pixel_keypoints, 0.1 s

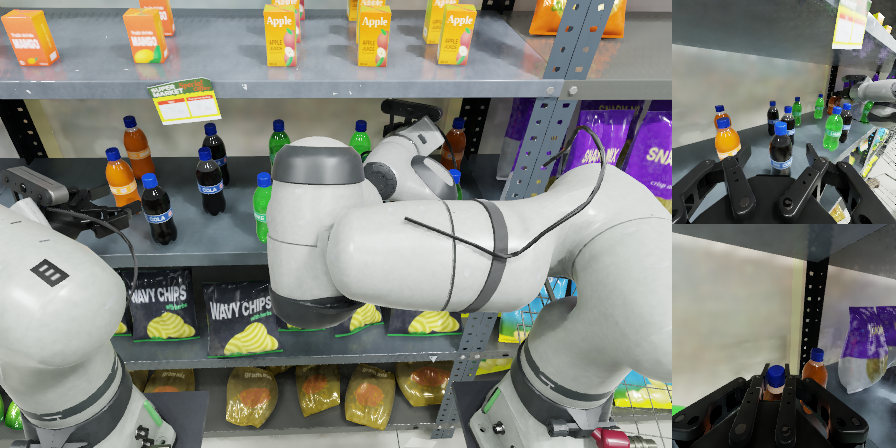R 198 -227 1109, 37 -45 81, 93 26 -28, 27. L -396 -51 885, 53 -39 75, 84 36 -40, 87. Camera 690, 2 -77 -64

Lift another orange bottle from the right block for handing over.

R572372488580348486588350493 L229496500310475499271444501
